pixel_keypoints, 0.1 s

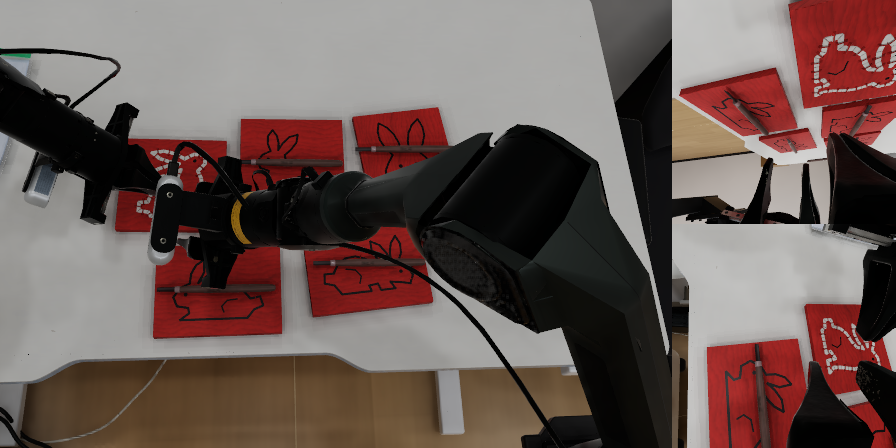R -171 1 790, -64 5 77, 10 -98 14, 34. L -218 -43 816, 56 37 74, 17 -93 34, 0. Camera 851, 9 -37 -92

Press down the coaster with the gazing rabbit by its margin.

R456449531395488530408420533 L219314508306366511304387513
